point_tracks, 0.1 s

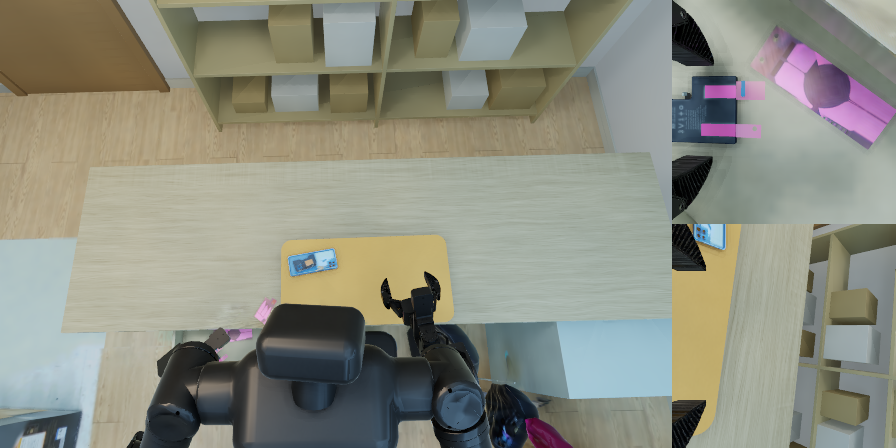R 197 147 1199, -12 -61 78, 98 -18 1, 105. L -429 468 1421, 1 31 95, 66 71 -24, 79. Camera 1406, -1 -31 -95
0: (415.6, 307.1, 1.105)
1: (383.1, 278.8, 1.198)
2: (425.9, 271.1, 1.199)
10: (198.8, 361.2, 1.307)
11: (218.8, 372.9, 1.409)
12: (201.8, 349.8, 1.433)

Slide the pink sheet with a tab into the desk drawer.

10: (191.9, 361.2, 1.254)
11: (213.1, 373.3, 1.356)
12: (195.4, 349.1, 1.380)
